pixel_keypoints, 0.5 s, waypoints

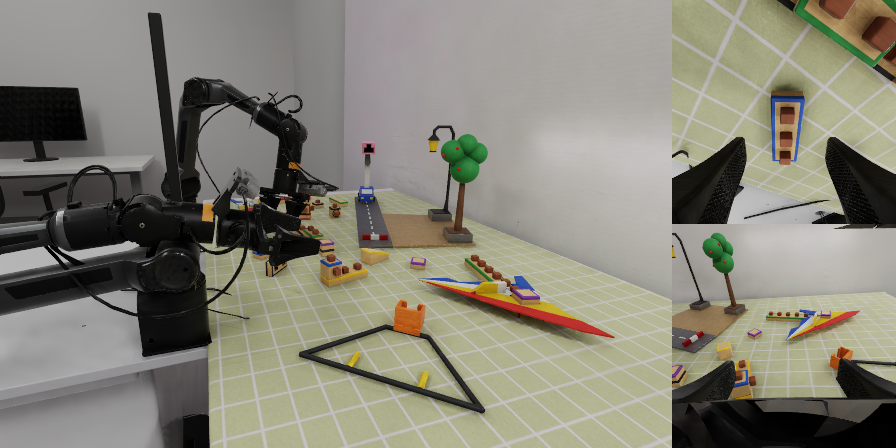R -55 15 595, 91 9 39, 35 31 -88, 100. L -135 -2 901, -15 99 7, 81 17 -56, 61. Camera 319, 1 -96 -28

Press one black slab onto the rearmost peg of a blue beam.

R389504500 L449454503454533501428522505
